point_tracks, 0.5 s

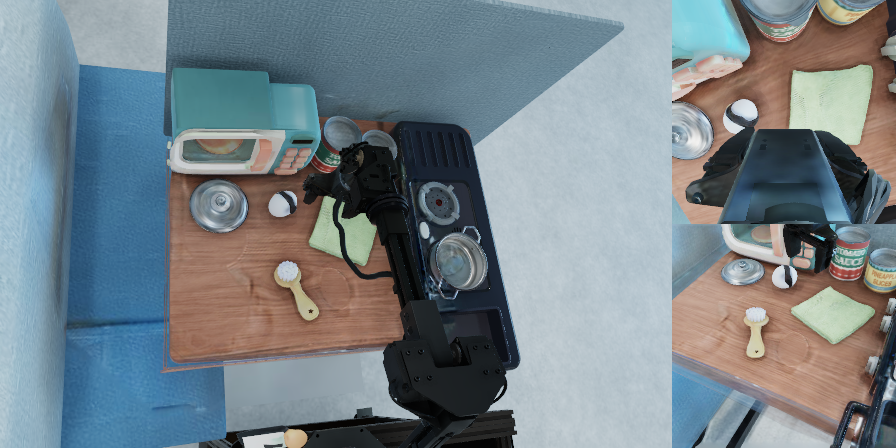R -10 -33 744, -33 27 90, 91 33 24, 50. Camera 752, 33 -31 -89
0: (359.2, 173.0, 0.635)
1: (307.7, 194.2, 0.735)
2: (350.4, 210.0, 0.752)

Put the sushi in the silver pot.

0: (320.7, 162.6, 0.634)
1: (274.5, 186.4, 0.734)
2: (318.6, 202.1, 0.751)
